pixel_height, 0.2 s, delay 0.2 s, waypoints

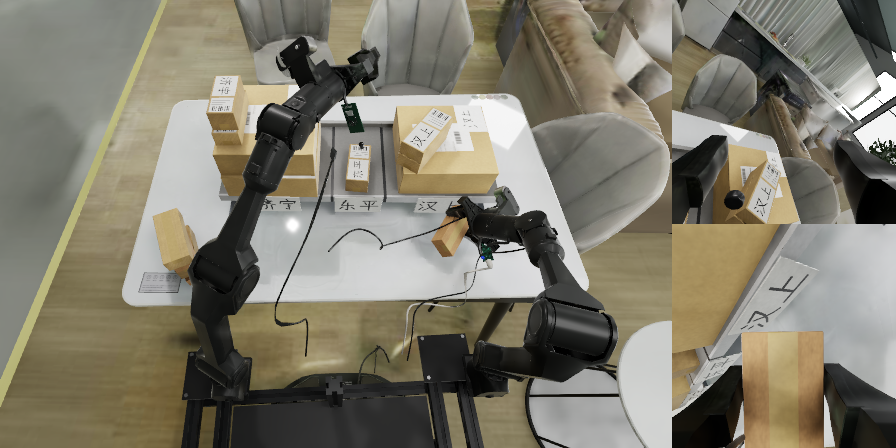R 304 807 467, -39 76 52, 60 64 -48, 56. L 28 446 588, 51 15 85, 70 -65 -30, 83. Camera 954, -1 87 50, 100 1 0

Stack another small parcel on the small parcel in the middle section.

R449219168503506516489 L358082481484503495501
